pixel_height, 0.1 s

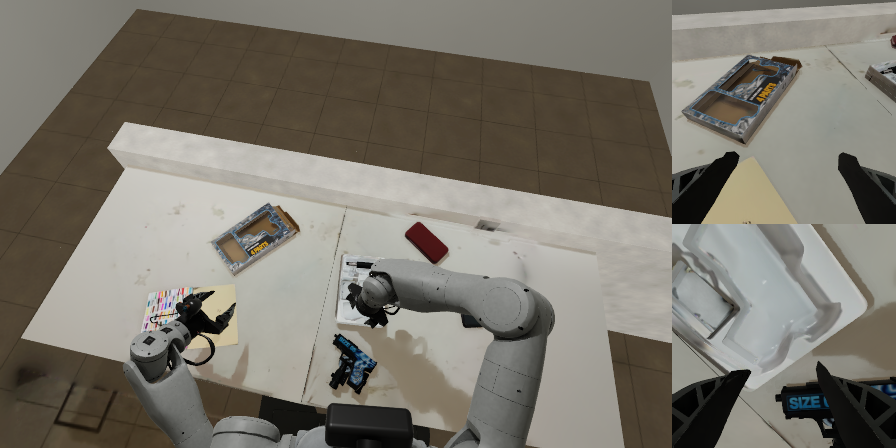R 79 1094 281, -20 98 -7, 66 8 -74, 59. L -326 1021 307, 38 59 71, 89 -2 -46, 82. Camera 1173, 1 88 48, 100 -1 0

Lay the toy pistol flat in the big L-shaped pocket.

R360339095492471508501
